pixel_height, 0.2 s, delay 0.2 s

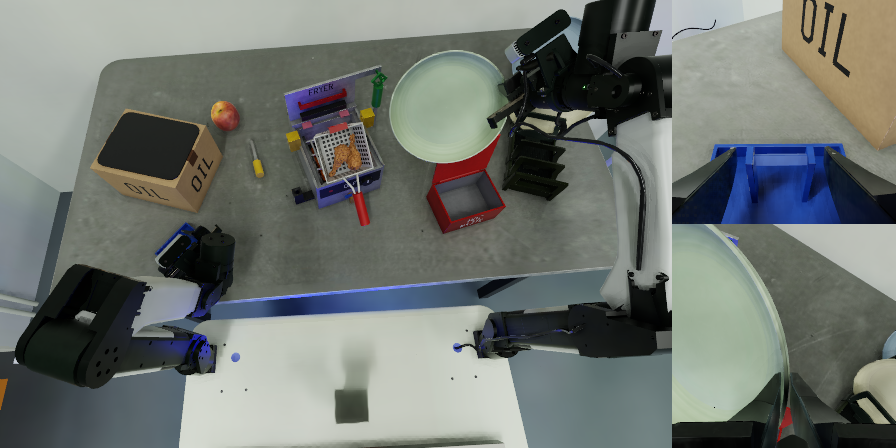R 266 447 422, -21 71 67, 82 -24 52, 5. L -374 758 271, -72 39 57, 61 -2 79, 53. Camera 801, -1 92 38, 100 2 0

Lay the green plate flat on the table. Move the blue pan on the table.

R437137299474520537495 L169237093501500499503
